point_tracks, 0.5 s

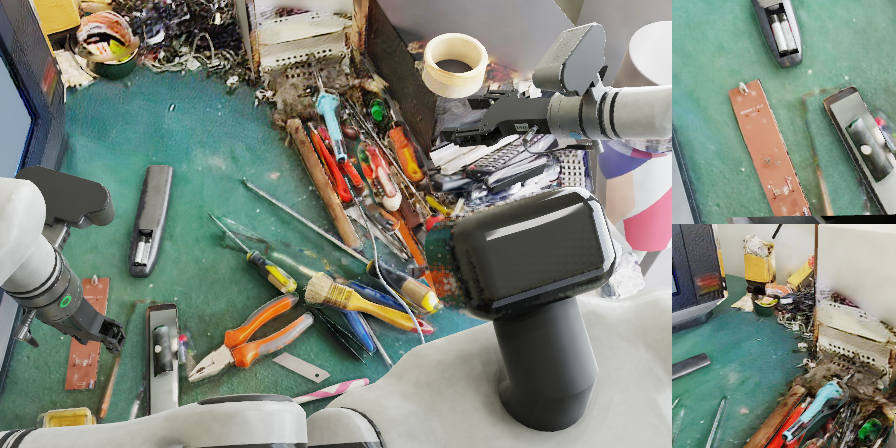R 172 -140 1026, -68 -8 73, 57 -68 46, 62. L -276 133 902, 4 44 90, 95 26 -16, 32. Camera 956, 0 -56 -83
0: (545.9, 116.0, 0.939)
1: (450.8, 137.7, 1.007)
2: (481.2, 99.5, 1.045)
10: (61.7, 302.7, 0.794)
11: (118.4, 345.2, 0.898)
12: (78.1, 332.6, 0.906)

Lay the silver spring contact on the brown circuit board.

0: (545.9, 116.2, 0.939)
1: (450.6, 137.9, 1.007)
2: (481.2, 99.5, 1.045)
10: (60.9, 305.4, 0.791)
11: (117.9, 347.8, 0.895)
12: (77.2, 335.1, 0.903)
